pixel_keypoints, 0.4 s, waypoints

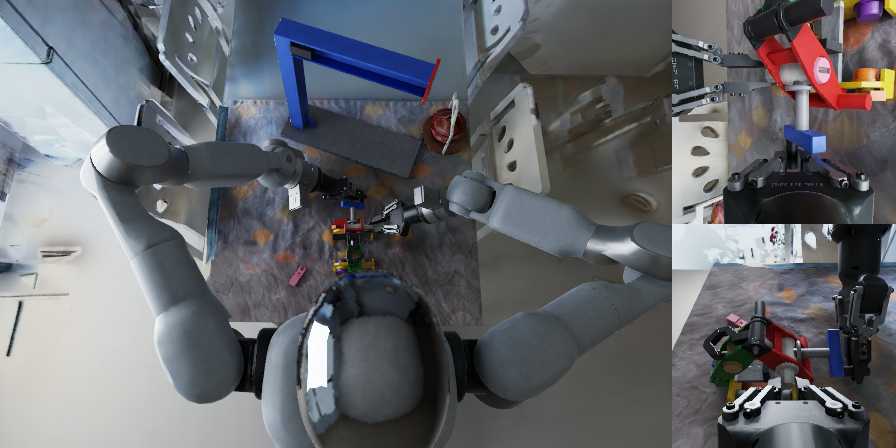R 89 9 1162, -69 24 69, 0 -95 32, 17. L 71 -71 1208, 72 21 67, -70 23 68, 13. Camera 1217, -1 -31 -95

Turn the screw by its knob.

R570488500534510502534501498 L494444500524463496529460503
